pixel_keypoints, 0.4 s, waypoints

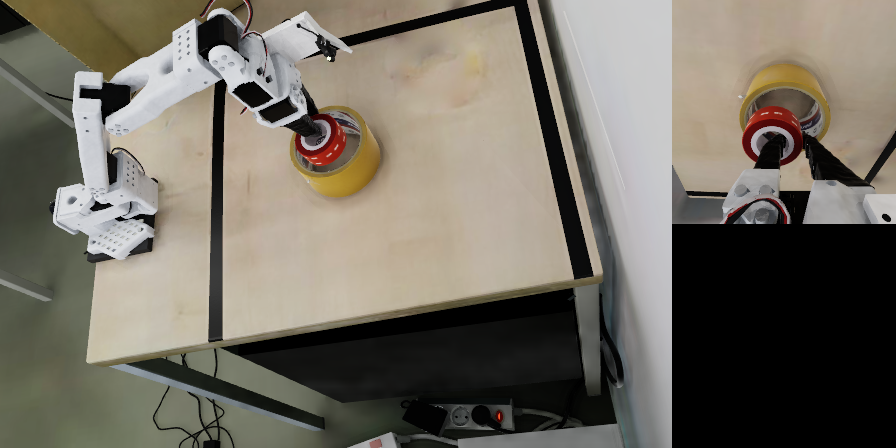R -24 -102 696, 49 34 80, -11 -89 45, 14. Camera 631, -35 -39 -85

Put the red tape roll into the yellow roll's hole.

R410255504479357507477335498
